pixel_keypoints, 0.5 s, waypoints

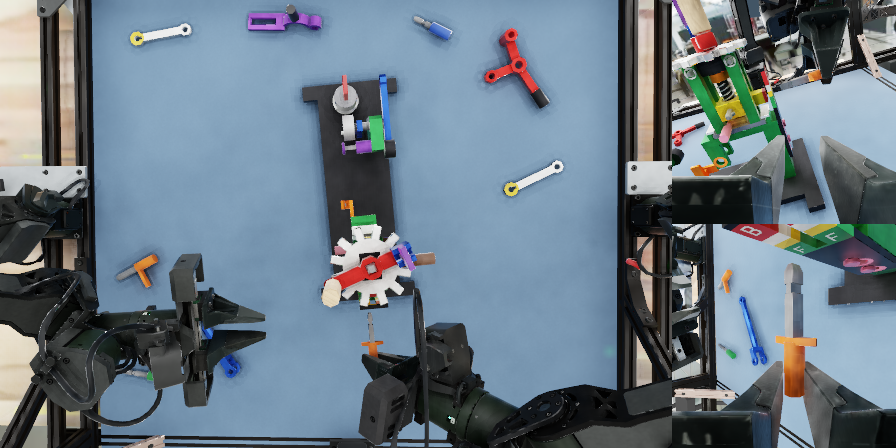R 48 174 545, -70 -21 68, 70 -7 71, 10. L -101 130 542, 99 -3 11, 0 96 30, 21. Camera 697, -3 2 -100

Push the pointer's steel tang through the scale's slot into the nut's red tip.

R623764511535700520545693505 L322661500421676501420629499
